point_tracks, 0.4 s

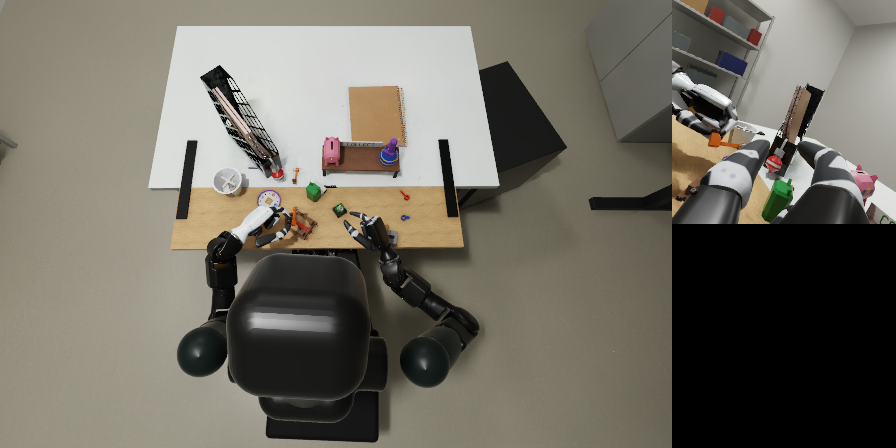R 34 -20 993, -84 -54 -4, 54 -83 -13, 20, tips 7 52 210, 13 88 202, -3 55 138, -25 64 135, -47 75 136. L -142 -5 1061, 98 9 15, 6 -98 21, 11, tips 9 61 194, 17 126 184, 25 88 133, 47 96 126, 69 107 120. Camera 1120, 1 -32 -95
0: (382.4, 239.2, 0.998)
1: (344.0, 222.7, 0.996)
2: (351.5, 211.2, 0.990)
3: (0.007, 0.052, 0.210)
4: (0.013, 0.088, 0.202)
5: (-0.003, 0.055, 0.138)
6: (-0.025, 0.064, 0.135)
7: (-0.047, 0.075, 0.136)
10: (250.6, 218.7, 1.042)
11: (290.6, 217.6, 1.064)
12: (289.8, 227.3, 1.058)
13: (0.009, 0.061, 0.194)
14: (0.017, 0.126, 0.184)
15: (0.025, 0.088, 0.133)
16: (0.047, 0.096, 0.126)
17: (0.069, 0.107, 0.120)

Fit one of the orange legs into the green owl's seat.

0: (383.8, 219.4, 0.961)
1: (342.1, 213.0, 0.995)
2: (345.7, 198.2, 0.969)
10: (268.5, 206.0, 1.075)
11: (303.9, 208.1, 1.039)
12: (302.0, 214.0, 1.032)
